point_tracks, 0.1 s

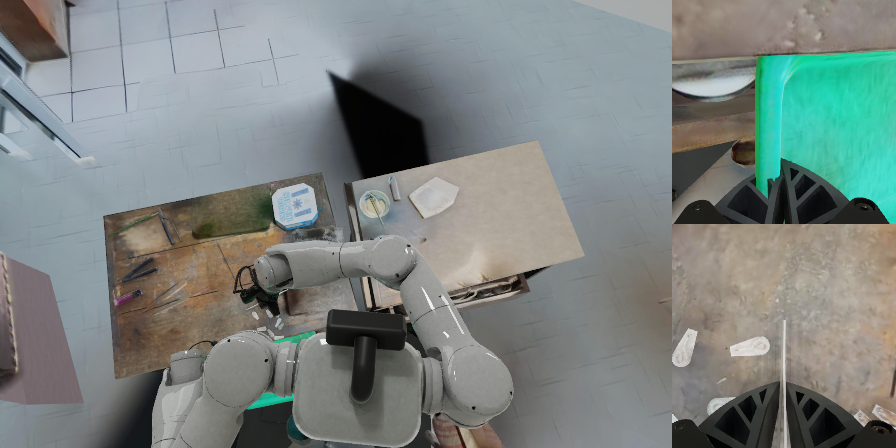R -218 229 1301, -31 49 81, -47 -82 32, 4. L -257 426 1272, 36 27 89, 91 -29 -28, 2. Camera 1327, 1 -36 -93
0: (270.6, 285.9, 1.204)
1: (264.4, 304.8, 1.298)
2: (261.0, 297.7, 1.305)
10: (222.9, 372.0, 1.165)
11: (250.6, 370.1, 1.269)
12: (244.0, 371.6, 1.275)

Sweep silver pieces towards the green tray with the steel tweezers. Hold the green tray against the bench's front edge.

0: (269.6, 285.2, 1.207)
1: (263.3, 303.6, 1.301)
2: (260.5, 297.8, 1.307)
10: (222.8, 372.1, 1.165)
11: (250.2, 370.3, 1.269)
12: (244.3, 371.6, 1.274)
